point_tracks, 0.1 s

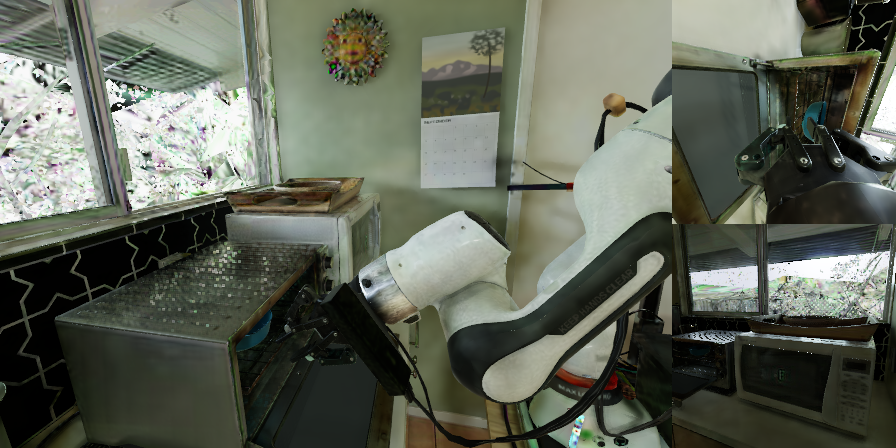R -73 197 484, -76 56 33, -60 -80 -4, 34. Camera 477, -4 -97 -23
0: (348.7, 312.0, 0.445)
1: (301.1, 359.4, 0.485)
2: (280.7, 333.1, 0.483)

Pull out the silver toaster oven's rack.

0: (342.9, 315.4, 0.449)
1: (296.1, 361.7, 0.490)
2: (276.1, 335.8, 0.488)
